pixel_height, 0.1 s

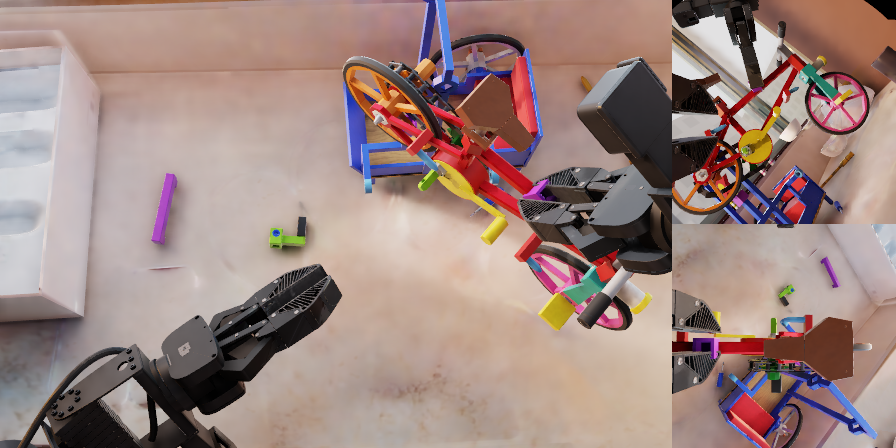R 152 621 236, -42 82 38, 67 -1 75, 18. L -54 670 169, 83 -1 56, -42 65 64, 22. Camera 909, -6 94 33, 100 6 0

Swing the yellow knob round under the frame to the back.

R541198287501503502482 L388282229480488483503
